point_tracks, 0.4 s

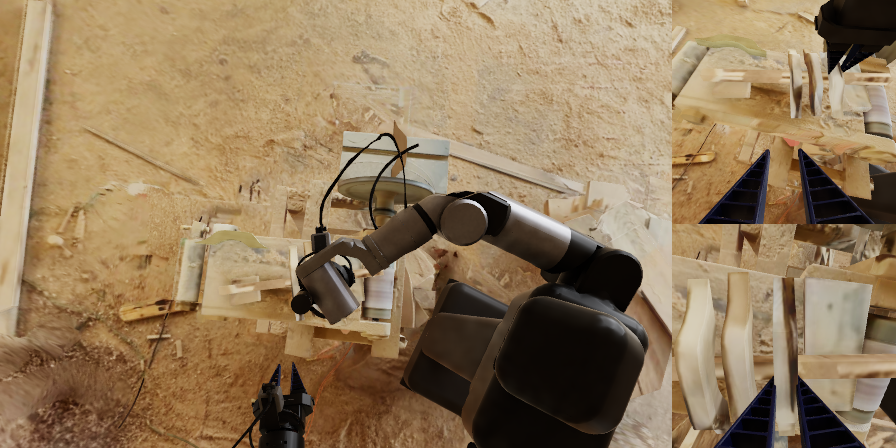R -18 131 1103, -2 0 100, 99 -12 2, 20. L -109 314 1000, -4 -69 72, 99 -13 -7, 30. Camera 1172, 0 -16 -99
0: (328.8, 284.6, 0.983)
1: (320.2, 279.2, 1.102)
2: (336.5, 277.1, 1.103)
10: (283.8, 422.5, 0.914)
11: (297.4, 366.2, 0.999)
12: (275.1, 368.7, 1.002)

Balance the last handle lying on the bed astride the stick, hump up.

0: (328.8, 284.4, 0.980)
1: (317.1, 279.3, 1.099)
2: (339.7, 276.5, 1.100)
10: (283.9, 422.4, 0.914)
11: (297.4, 366.1, 0.999)
12: (275.3, 368.6, 1.002)
